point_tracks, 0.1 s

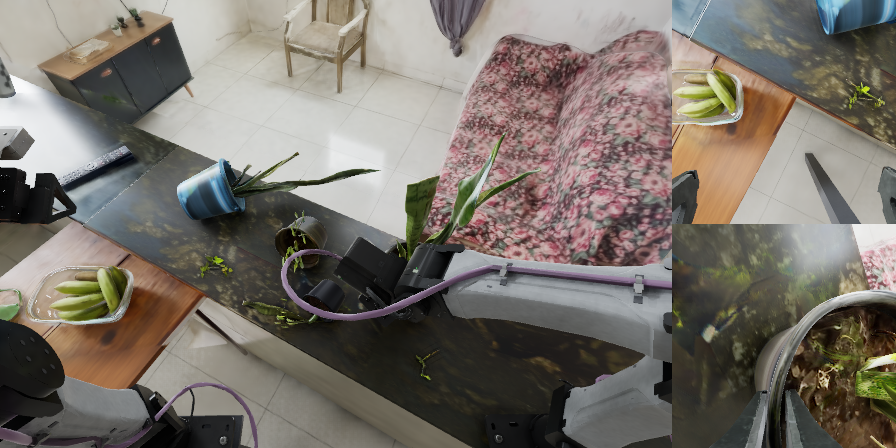R 96 120 634, 2 11 99, 73 -68 6, 9. L -441 -23 492, -1 16 99, 100 -1 1, 90. Camera 692, 0 -59 -80
0: (397.1, 293.5, 0.515)
1: (381.6, 293.0, 0.633)
2: (392.7, 282.4, 0.635)
10: (-59.8, 186.1, 0.374)
11: (72.5, 208.2, 0.493)
12: (-3.0, 208.9, 0.492)

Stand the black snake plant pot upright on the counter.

0: (388.9, 288.7, 0.531)
1: (378.4, 278.4, 0.652)
2: (386.2, 271.6, 0.651)
